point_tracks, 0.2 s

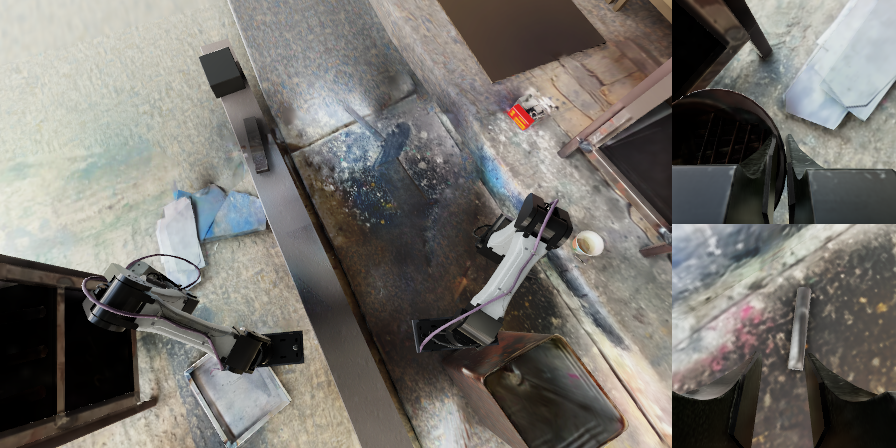R 630 118 1103, 89 30 33, -21 93 -29, 36. L -562 206 1017, -73 -14 67, 52 -75 42, 7. Camera 1271, -1 -31 -95
0: (492.4, 248.6, 1.063)
1: (518.0, 250.5, 1.111)
2: (517.3, 265.9, 1.095)
10: (175.0, 299.5, 0.937)
11: (163.4, 284.9, 1.023)
12: (157.0, 292.0, 1.012)

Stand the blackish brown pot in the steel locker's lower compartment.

0: (492.4, 252.5, 1.075)
1: (519.4, 256.1, 1.116)
2: (517.5, 271.4, 1.101)
10: (170.8, 307.2, 0.942)
11: (153.0, 299.2, 1.015)
12: (149.4, 305.1, 1.006)
